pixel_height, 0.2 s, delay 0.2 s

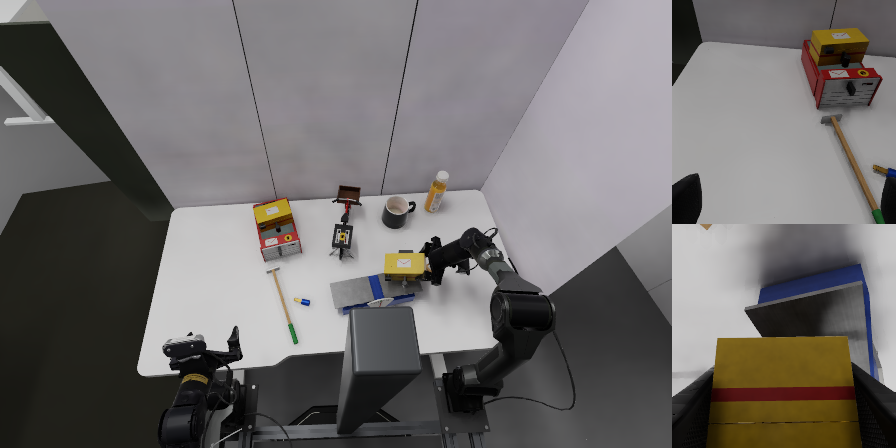R 255 948 467, -45 88 13, -13 8 -99, 66. L -287 818 228, -7 51 86, 99 -6 12, 99. Camera 1072, 0 84 55, 100 0 0

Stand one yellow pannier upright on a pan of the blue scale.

R418271115501512523459
